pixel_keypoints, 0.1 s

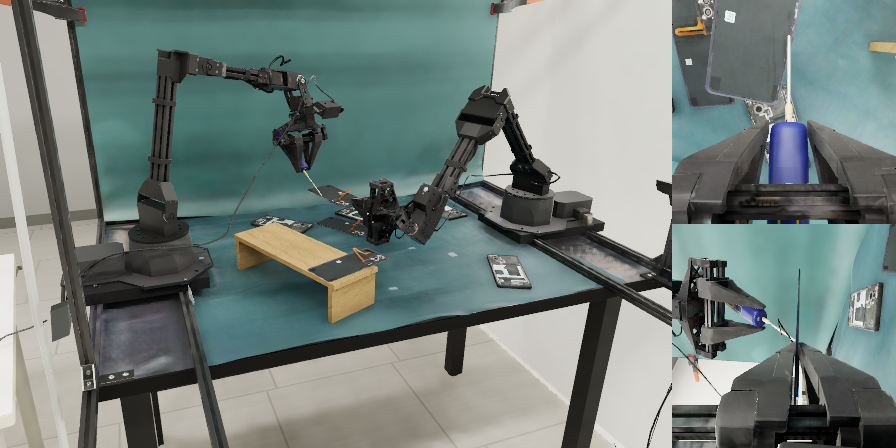R 57 -55 1337, -56 -37 75, -3 90 43, 2. L -82 -145 1393, 10 98 17, -66 20 -73, 27. Camera 553, 1 -93 -36

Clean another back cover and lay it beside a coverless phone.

R554493500523462501523470499 L455341510459413517464411503
